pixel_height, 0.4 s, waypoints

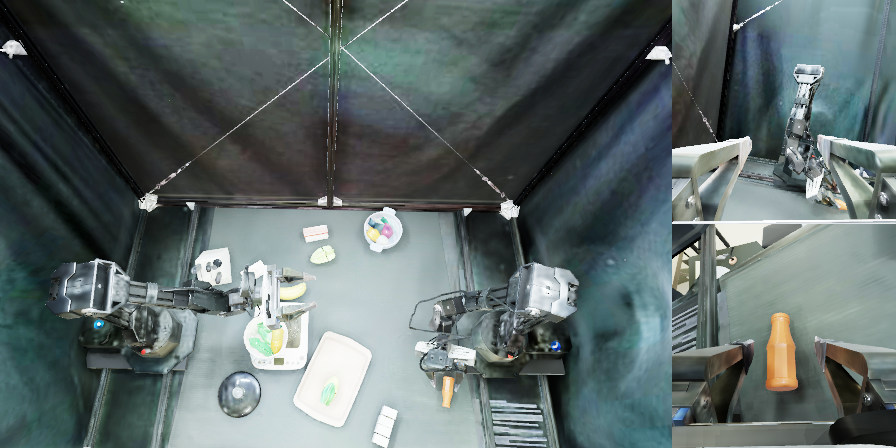R 322 1175 92, 5 58 -81, -89 40 23, 49. L -32 936 276, 96 -25 9, 6 -14 -99, 60. Camera 1217, 2 90 43, 100 -3 0

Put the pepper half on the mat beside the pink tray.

R455383118525488493511 L312291281
